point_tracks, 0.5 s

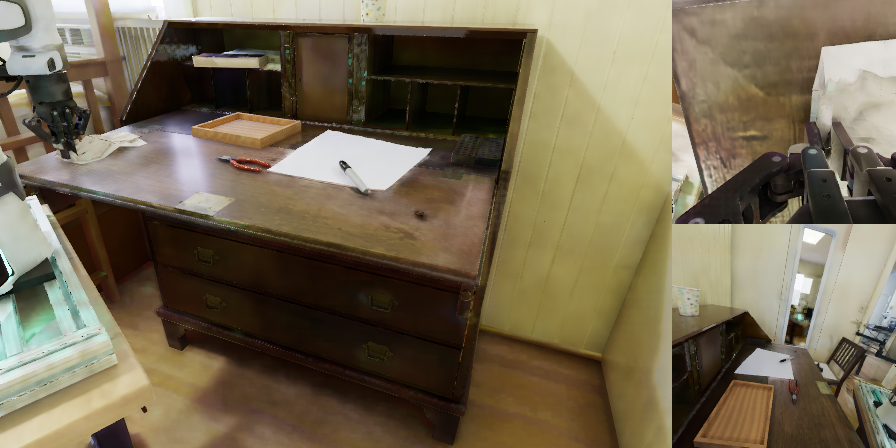R -583 -157 901, -2 88 47, 47 -40 78, 9. Camera 302, 1 -88 -47
0: (52.2, 95.5, 0.845)
1: (62.2, 153.9, 0.890)
2: (75.1, 150.4, 0.913)

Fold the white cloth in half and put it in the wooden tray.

0: (52.0, 95.6, 0.842)
1: (64.3, 153.7, 0.890)
2: (73.3, 151.3, 0.906)
